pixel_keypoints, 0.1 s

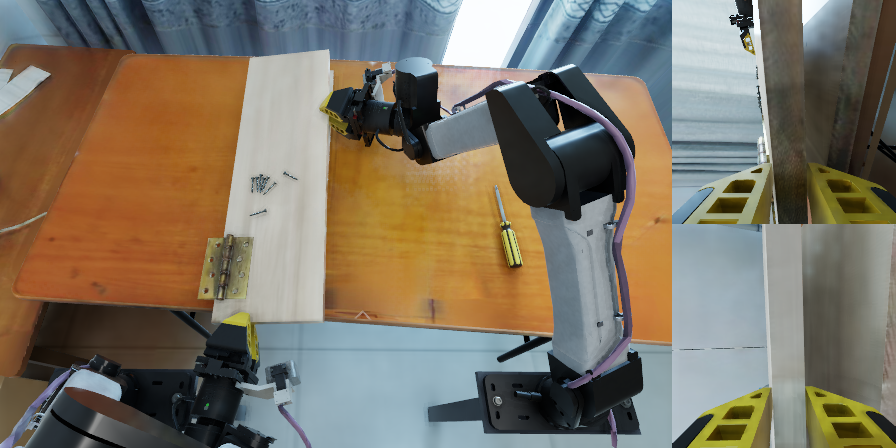R -16 -213 726, -89 -22 39, 27 42 87, 19. L -135 148 571, 19 -80 57, 8 59 81, 20. Camera 620, 0 -46 -89

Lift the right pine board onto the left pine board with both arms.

R552350515491332520495350512 L377776497409650483406642510
